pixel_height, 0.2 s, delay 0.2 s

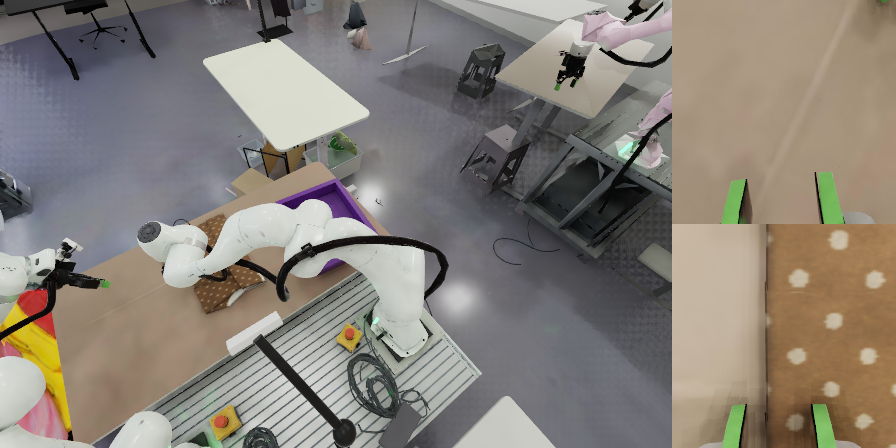R -555 1065 527, -8 99 12, 82 -1 58, 35. L -774 952 433, 42 87 25, 87 -32 -37, 35. Camera 1081, 0 82 58, 100 0 0

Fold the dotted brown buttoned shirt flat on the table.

R189272019500500500496 L102283129500500500499
